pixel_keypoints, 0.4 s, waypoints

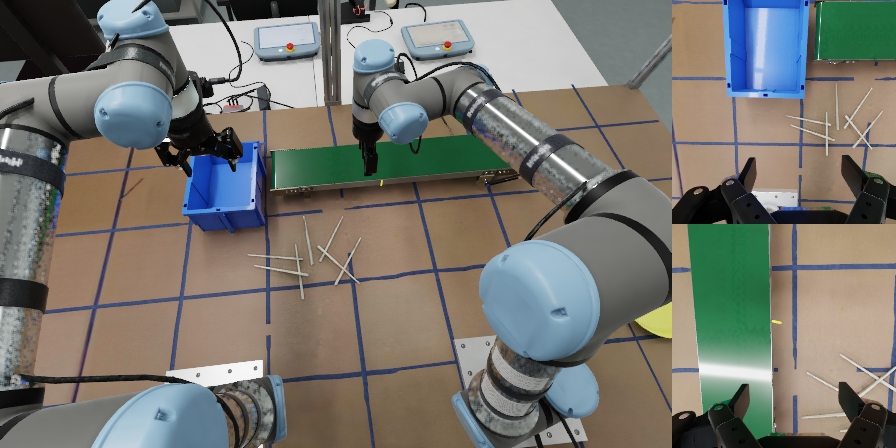R 79 -166 905, 2 46 89, 11 88 -46, 88. L -256 -110 703, 2 47 88, 99 -12 5, 87. Camera 946, -2 -46 -89

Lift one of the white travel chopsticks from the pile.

R529361500524385500529433500 L382394613421453583379438611
